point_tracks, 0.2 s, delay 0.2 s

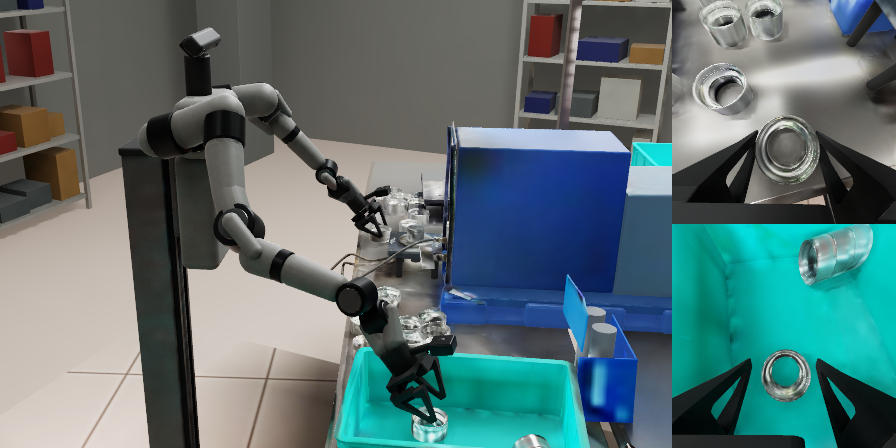R 183 333 1425, 61 79 6, -33 32 -89, 79. L 141 20 2381, 66 75 5, -29 32 -90, 68. Camera 869, 0 -94 -34
0: (396.0, 354.0, 1.418)
1: (441.0, 391.3, 1.469)
2: (429.3, 419.7, 1.381)
10: (356.0, 201.2, 2.375)
11: (378.3, 235.2, 2.341)
12: (385.2, 225.9, 2.420)

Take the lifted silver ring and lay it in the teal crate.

0: (394.5, 355.4, 1.420)
1: (438.6, 393.8, 1.471)
2: (425.8, 422.1, 1.382)
10: (357.2, 198.8, 2.375)
11: (381.2, 231.2, 2.350)
12: (386.3, 223.4, 2.413)
